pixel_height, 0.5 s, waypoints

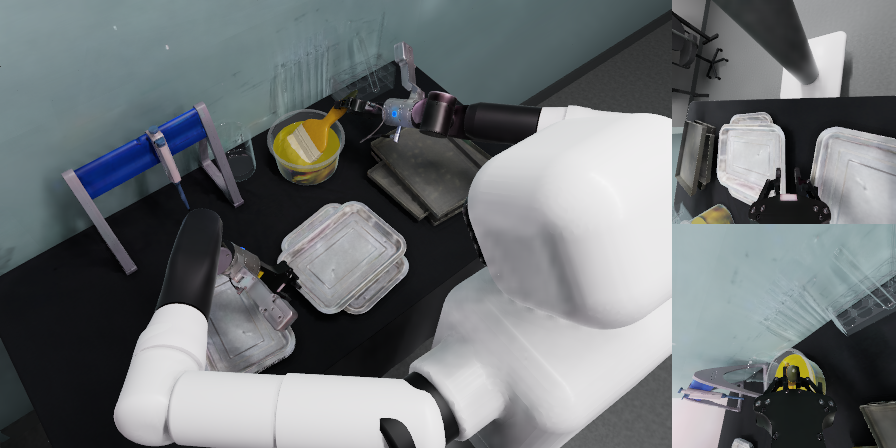R 13 946 924, -74 42 52, 62 73 30, 12. L -94 1033 504, 49 87 12, -65 45 -61, 25. Camera 1103, 0 84 54, 100 0 0

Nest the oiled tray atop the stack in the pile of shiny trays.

R326077221510450487488 L289290070500500500501
